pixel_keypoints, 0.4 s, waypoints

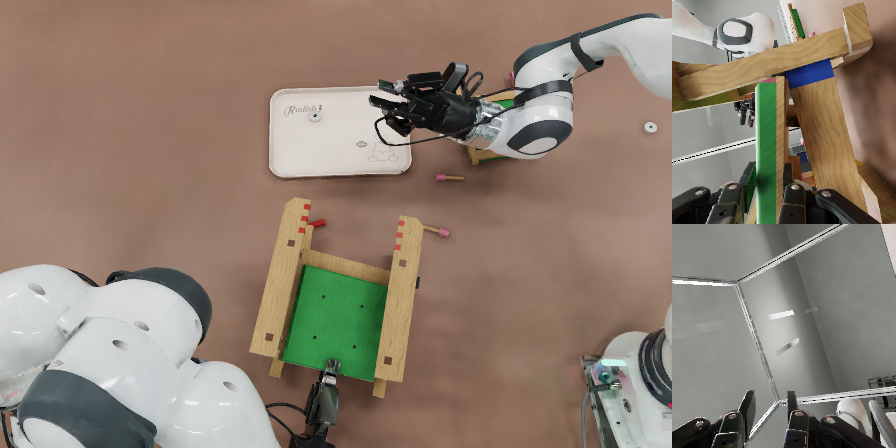R 76 -220 904, -92 -16 -36, -39 58 71, 27. L -12 240 884, 22 -93 30, -24 25 94, 22. Camera 1034, -2 -35 -94

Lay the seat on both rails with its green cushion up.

R603334500552291498538326502 L477827504492715492494715515
